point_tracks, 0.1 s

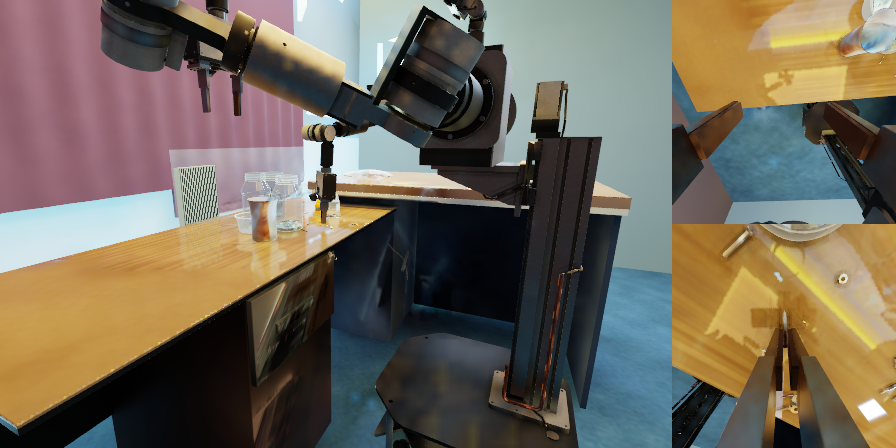R -43 -16 1216, -6 97 22, -22 -23 95, 4. L -239 -245 736, -2 97 22, 53 -18 83, 74. Camera 290, 0 -97 -23
0: (325.4, 185.1, 1.190)
1: (324.2, 220.3, 1.205)
2: (322.9, 218.8, 1.228)
10: (219.4, 45.8, 0.710)
11: (239.5, 109.8, 0.775)
12: (203.9, 105.5, 0.697)

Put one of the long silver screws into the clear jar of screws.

0: (325.1, 184.5, 1.190)
1: (323.8, 219.5, 1.207)
2: (322.7, 218.3, 1.226)
